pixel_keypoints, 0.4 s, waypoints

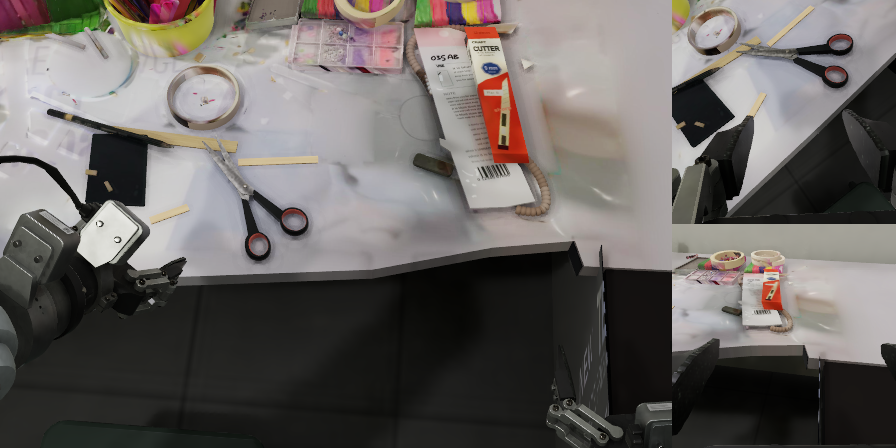R 250 107 870, -5 -74 68, 100 -5 1, 100. L -175 21 945, 31 -20 93, 79 59 -14, 57. Camera 972, 0 -45 -90

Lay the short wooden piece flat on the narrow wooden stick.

L263485532336525534303467533
